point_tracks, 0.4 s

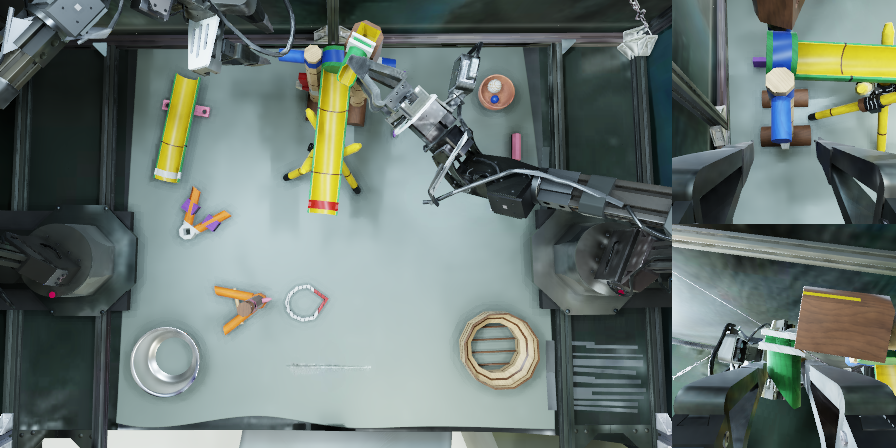R 25 -215 602, -73 -68 -10, -2 -12 99, 26. L -105 -265 657, 66 11 75, -12 99 -4, 42. Camera 854, 0 -7 -100
0: (417.6, 126.9, 0.614)
1: (355.7, 60.7, 0.579)
2: (353.5, 68.5, 0.624)
10: (191.6, 5.6, 0.568)
11: (261.9, 64.8, 0.656)
12: (267.3, 23.8, 0.659)

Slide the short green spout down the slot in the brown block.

0: (419.4, 126.2, 0.611)
1: (356.3, 62.2, 0.591)
2: (355.6, 65.8, 0.611)
10: (191.6, 5.7, 0.568)
11: (261.8, 64.9, 0.656)
12: (267.3, 24.0, 0.659)
